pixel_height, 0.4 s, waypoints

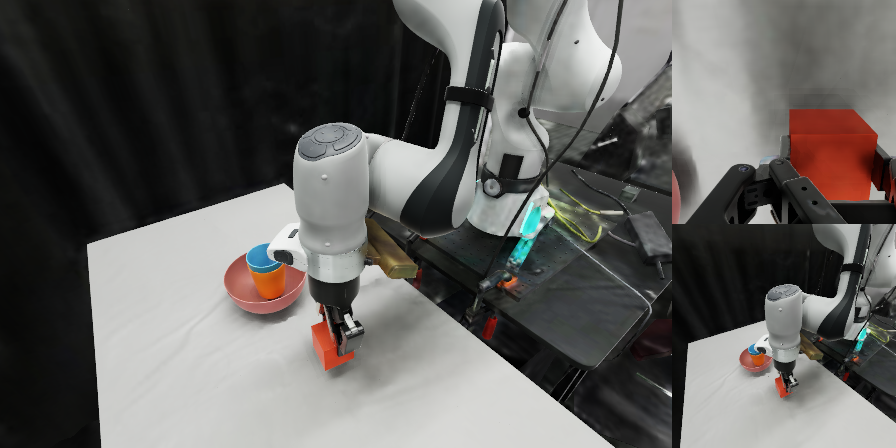R -12 463 344, -1 100 1, 43 1 -90, 55. Camera 528, -2 56 83, 100 3 0

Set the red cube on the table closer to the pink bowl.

R348295078498498499460
